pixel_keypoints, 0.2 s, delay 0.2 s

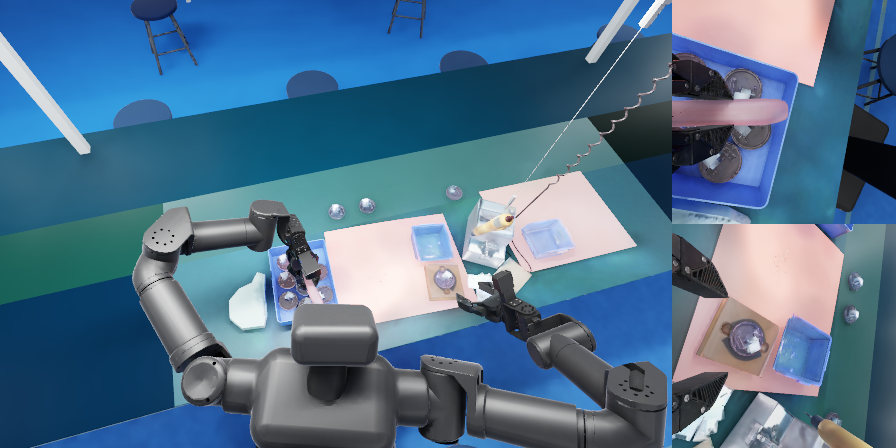R 414 204 1193, -33 -18 93, 89 -39 24, 79. L -85 192 1226, 14 73 66, -89 39 -24, 29. Camera 1272, 2 -50 -87

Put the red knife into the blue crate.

R660620500618609499646587501 L461551543464590541473584539
